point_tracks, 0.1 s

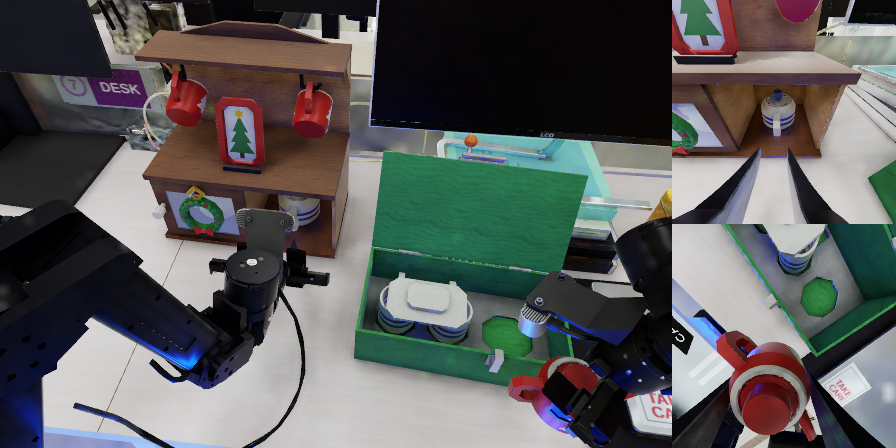R 254 175 493, -16 54 83, 73 -49 47, 72. L -83 30 716, 16 -53 84, 99 12 -11, 31. Camera 607, 0 -69 -72
0: (657.0, 353.2, 0.394)
1: (552.1, 417.6, 0.472)
2: (594.5, 360.6, 0.515)
10: (259.4, 293.7, 0.616)
11: (298.3, 245.2, 0.713)
12: (266.4, 241.1, 0.719)

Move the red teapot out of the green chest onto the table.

0: (634.7, 367.0, 0.407)
1: (539.2, 429.0, 0.482)
2: (566.7, 371.4, 0.526)
10: (259.3, 293.8, 0.615)
11: (298.8, 245.3, 0.713)
12: (266.0, 241.1, 0.719)
